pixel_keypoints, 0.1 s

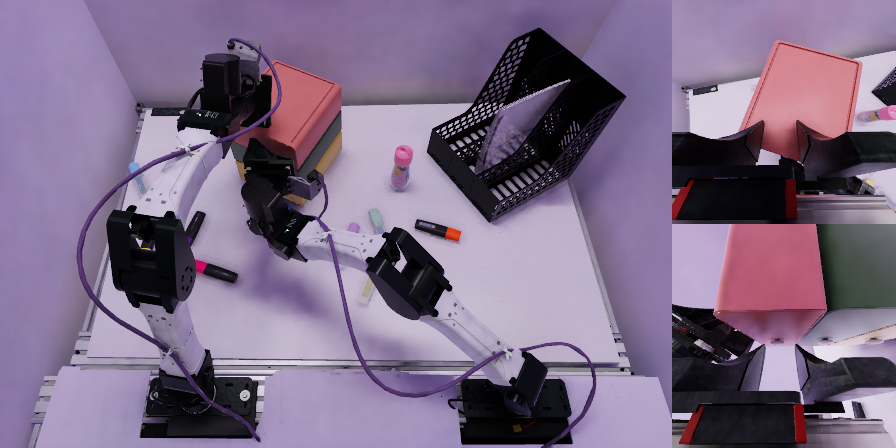R -166 -158 1004, 5 -86 50, 1 50 86, 46. L -168 -245 988, 17 -50 85, 98 16 -11, 50. Camera 972, -1 -50 -86

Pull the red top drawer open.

R415458497422374500425400494 L402364511436346515407341514
